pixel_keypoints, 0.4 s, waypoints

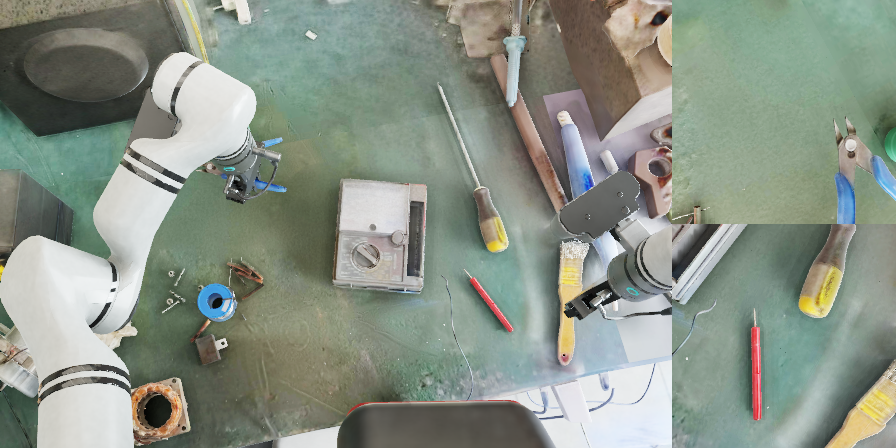R 324 101 825, -3 31 95, 82 -53 20, 22. L -120 -61 892, 2 18 98, 30 -94 17, 12. Camera 912, 0 -28 -96

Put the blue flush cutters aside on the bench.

R787584500732628499758600501 L361466539383484533379503535
